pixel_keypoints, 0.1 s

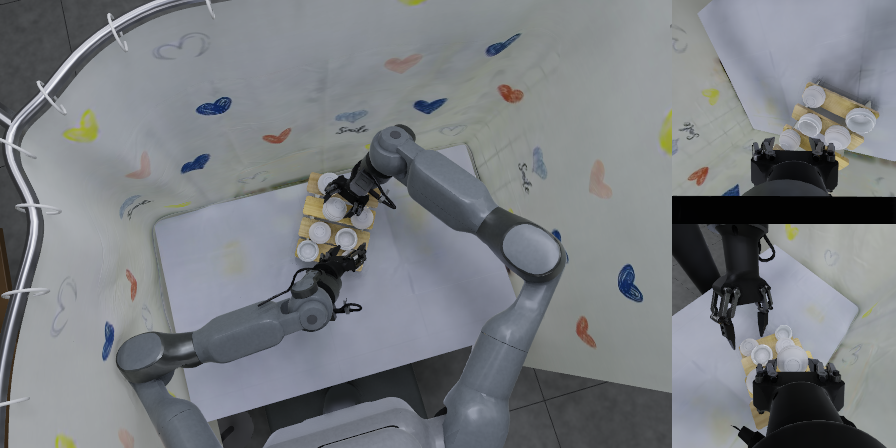R -2 -38 1376, -38 38 84, -79 -61 -8, 61. L 40 57 1385, 36 -40 84, -89 11 43, 71. Camera 1587, 0 -19 -98

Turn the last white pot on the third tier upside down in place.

R499453503499491507476470508 L501573514498537510529536519
